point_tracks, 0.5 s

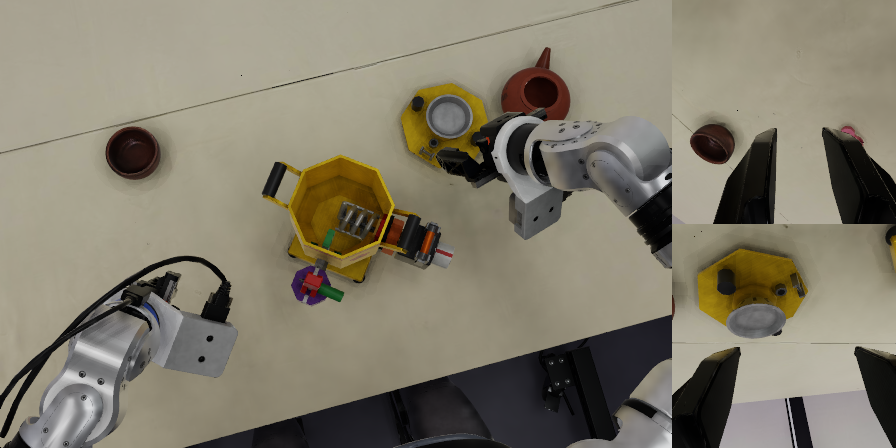R 144 -87 764, -37 -15 92, -84 47 -26, 66. L -177 78 712, 0 -9 100, -37 92 8, 25. Camera 833, 0 -21 -98
0: (539.4, 150.4, 0.654)
1: (500.1, 126.7, 0.775)
2: (436.9, 161.6, 0.753)
10: (125.5, 329.4, 0.593)
11: (152.7, 321.7, 0.714)
12: (168.6, 280.7, 0.711)

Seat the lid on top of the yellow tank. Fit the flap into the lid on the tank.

0: (517.2, 134.4, 0.682)
1: (498.2, 104.4, 0.800)
2: (432.0, 139.9, 0.790)
10: (80.6, 295.9, 0.641)
11: (114.0, 324.4, 0.755)
12: (103.7, 284.5, 0.761)
